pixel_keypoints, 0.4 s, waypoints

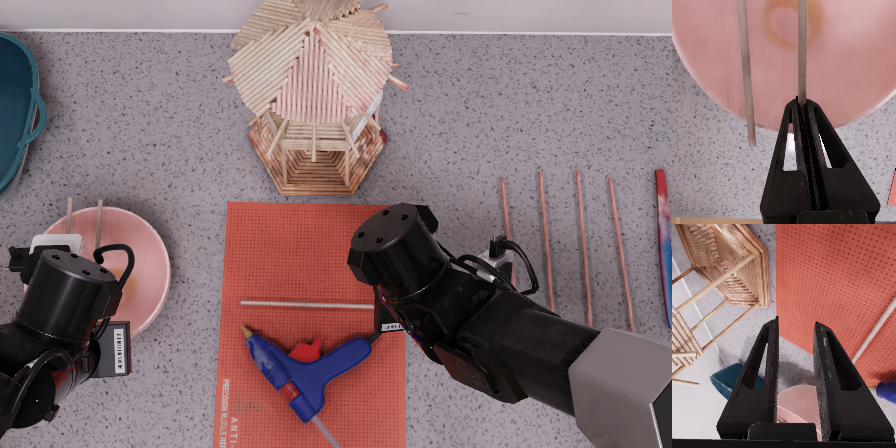R 42 28 793, -26 -29 92, -1 96 30, 20. L -238 105 771, -3 -8 100, 100 -3 3, 3. Camera 857, 2 -30 -95

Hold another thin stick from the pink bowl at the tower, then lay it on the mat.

R591586517547468501546527511 L213708491265661492246661493
